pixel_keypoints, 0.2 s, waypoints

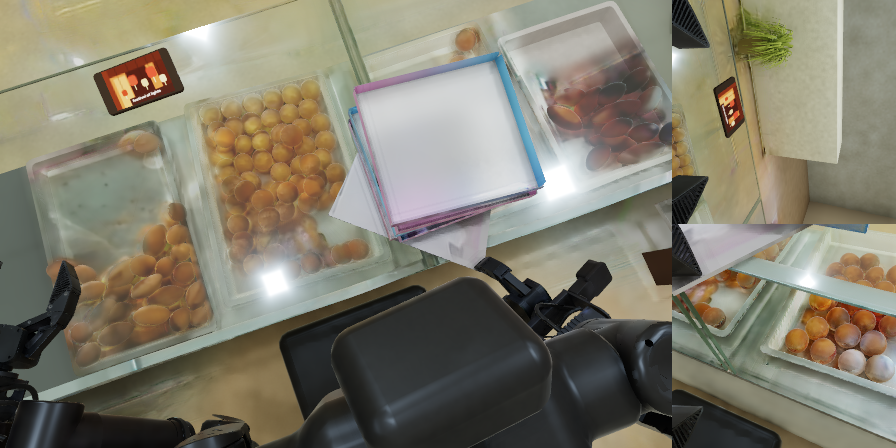R 308 113 987, -34 -25 91, 56 72 41, 103. L -438 41 700, 7 -90 43, 100 6 -4, 103. Camera 955, 0 -17 -99

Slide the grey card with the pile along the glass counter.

R693627502639562504665622502
